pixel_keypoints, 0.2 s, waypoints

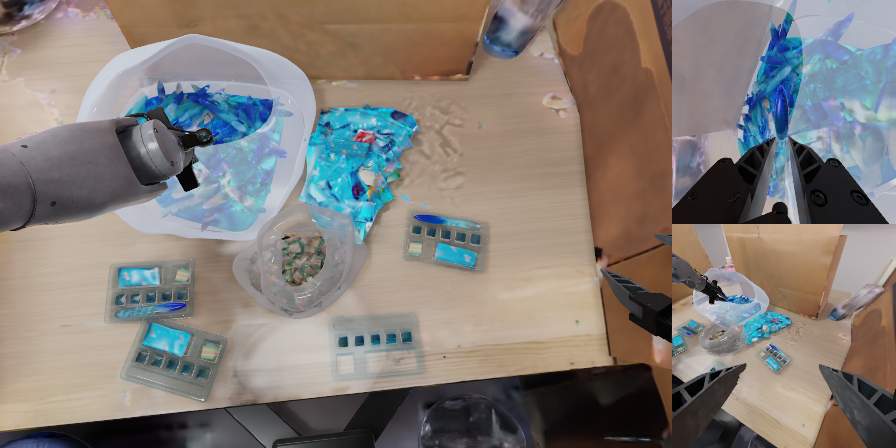R 345 37 552, -39 -40 83, 87 -46 18, 82. L -276 -141 884, -4 -24 97, 38 90 24, 14. Camera 848, 0 -41 -91

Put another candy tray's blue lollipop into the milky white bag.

L339383540361386534354365535
